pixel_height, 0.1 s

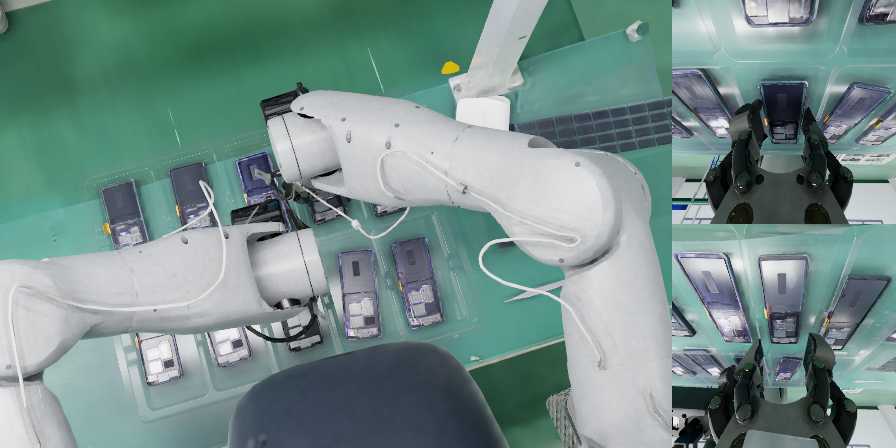R -18 1153 264, 0 100 0, 95 0 33, 58. L -62 1180 119, 0 100 0, 96 0 28, 50. Camera 1202, 0 98 18, 100 0 0

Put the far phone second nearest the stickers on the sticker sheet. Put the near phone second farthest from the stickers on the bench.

R323191047500500500499 L292296016500500500515
